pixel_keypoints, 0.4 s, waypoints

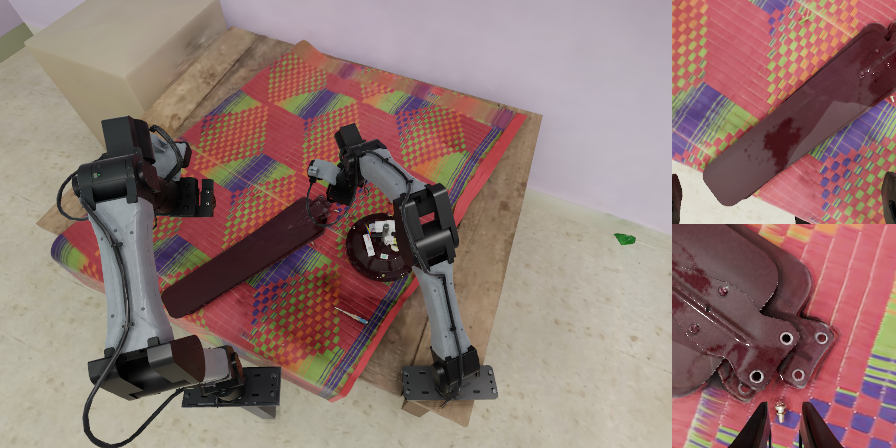R -12 -75 1052, -41 33 85, 26 -85 46, 17. L -288 -42 739, 1 5 100, 100 -1 -1, 98. Camera 923, -2 -53 -85

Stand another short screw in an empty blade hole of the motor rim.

R518441529498476525500464523 L321455500381467500320468500
